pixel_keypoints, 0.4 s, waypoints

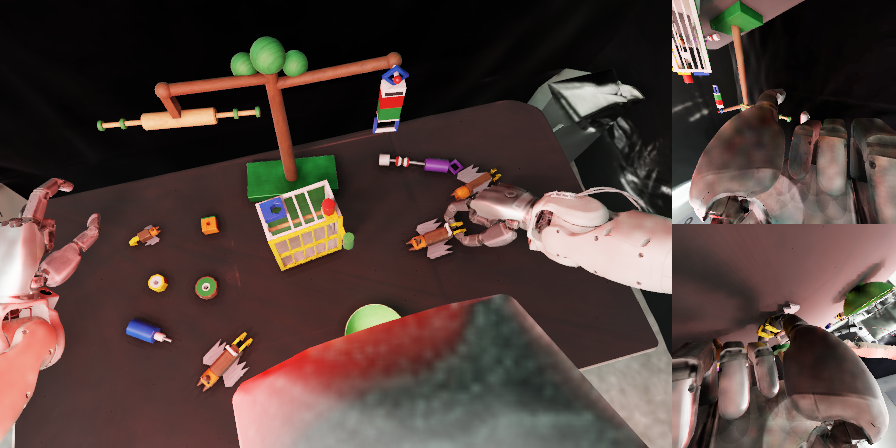R 239 14 835, -50 47 73, 29 88 -36, 10, tips -40 -87 193, -37 -103 193, -23 -78 100, -3 -80 92, 15 -86 82. L -395 -28 639, 32 -59 74, -49 -77 -40, 46, tips -47 75 197, -46 131 198, -19 78 98, 0 79 93, 19 85 82. Camera 806, 0 -36 -93

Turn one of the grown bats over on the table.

R664466500611490507623532493t496508504i498493503 L176548500231450501261496498t500500500i500500500
